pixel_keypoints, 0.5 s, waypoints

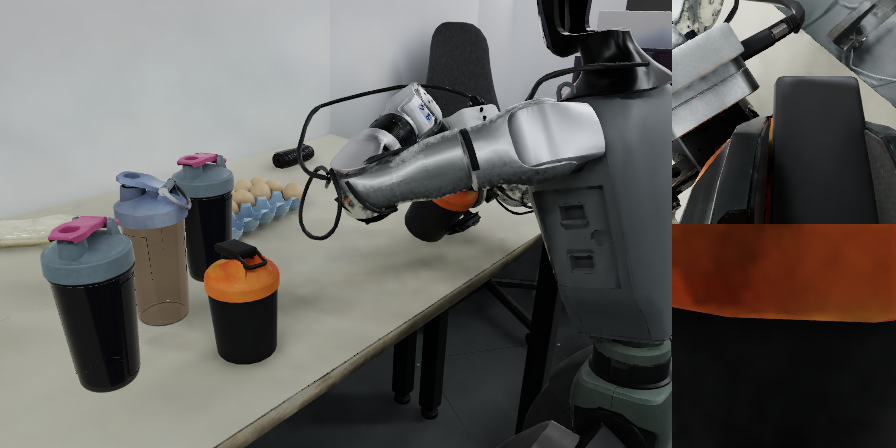R 155 -18 931, -72 38 -57, -64 -69 34, 79. L 211 -70 877, 64 48 59, 5 75 -66, 29. Camera 411, 0 -93 -37

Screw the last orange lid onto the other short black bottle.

R636446500609507507584473489 L595366503640444507638431485
